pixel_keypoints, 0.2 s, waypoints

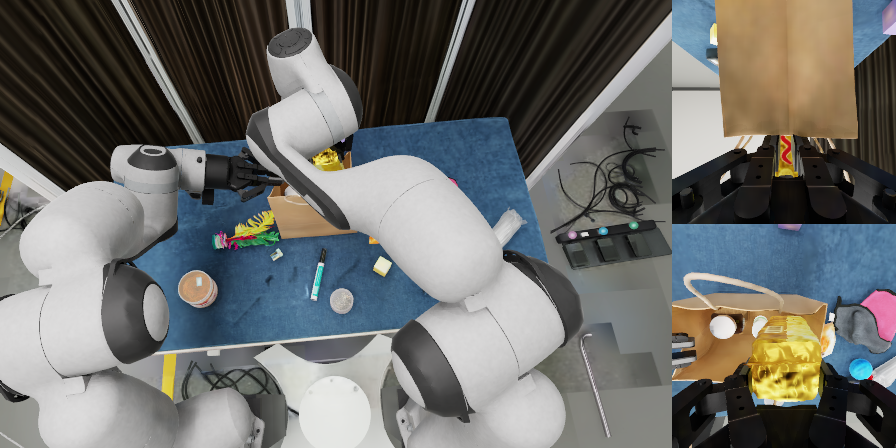R -22 -142 951, 14 38 91, 99 -15 -9, 50. L -138 -107 1010, 94 5 33, -8 -93 36, 12. Camera 1165, -1 -36 -93

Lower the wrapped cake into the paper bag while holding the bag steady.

R482385570479429563506423561 L386426508440427507440441510
